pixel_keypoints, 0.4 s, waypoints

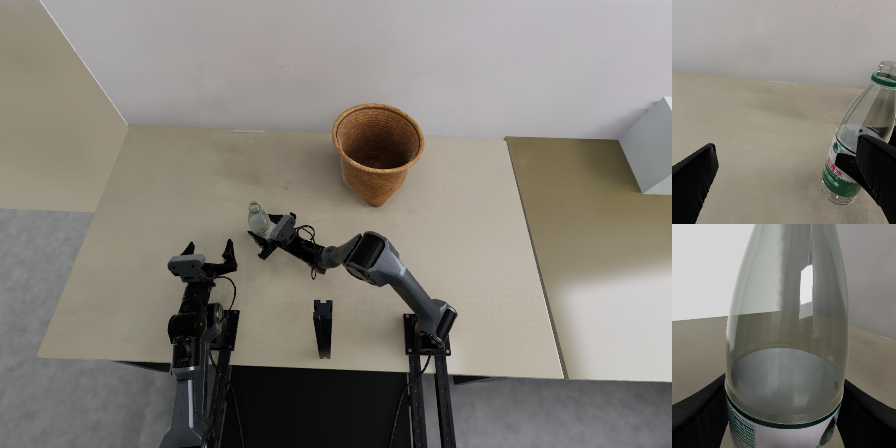R -230 3 1057, -85 -44 28, 52 -75 41, 64. L -331 58 932, -1 -77 63, 99 -9 -10, 100. Camera 1050, 2 -46 -89

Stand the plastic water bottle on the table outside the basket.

R456529500416516502431487499
